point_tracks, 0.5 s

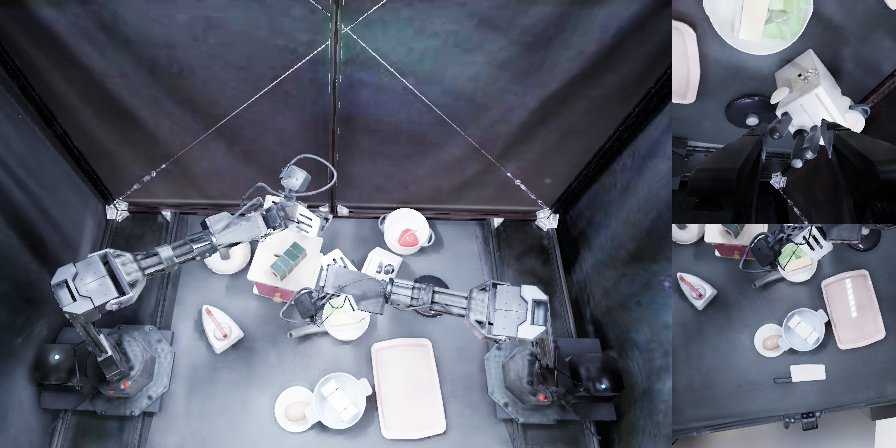R 52 139 1122, 23 18 96, -45 -85 27, 40. L -47 -29 1197, 53 -17 83, -82 -37 44, 66. Camera 1242, 2 -45 -89
0: (348.1, 283.4, 1.008)
1: (365.8, 299.2, 1.114)
2: (353.1, 275.2, 1.130)
10: (285.1, 220.3, 1.097)
11: (301.8, 205.3, 1.216)
12: (331.0, 218.5, 1.178)

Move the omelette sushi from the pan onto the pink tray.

0: (328.8, 298.3, 1.038)
1: (347.6, 316.3, 1.141)
2: (338.7, 291.3, 1.160)
10: (285.0, 220.2, 1.097)
11: (301.5, 205.1, 1.216)
12: (331.2, 218.6, 1.178)
